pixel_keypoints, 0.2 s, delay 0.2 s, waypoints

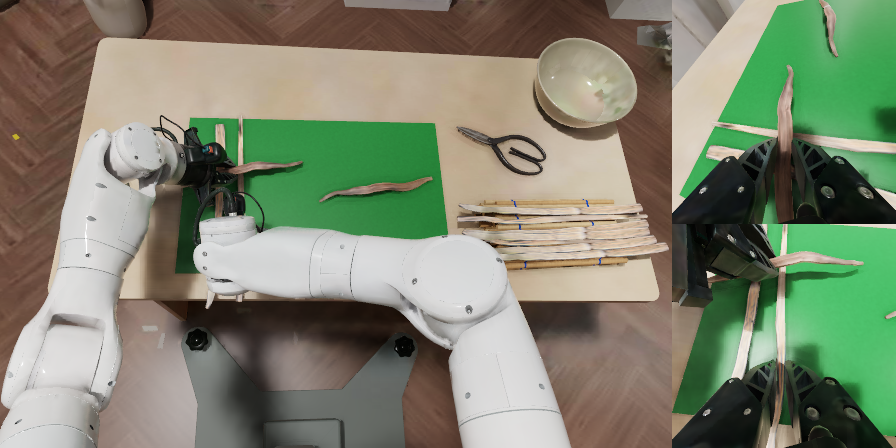R -180 24 912, -13 -8 99, 99 -9 12, 9. L -213 -105 942, 45 0 89, 25 96 -12, 15. Camera 890, 8 -36 -93

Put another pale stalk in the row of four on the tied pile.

R407571473406555477417554476 L351412501395429501393415499
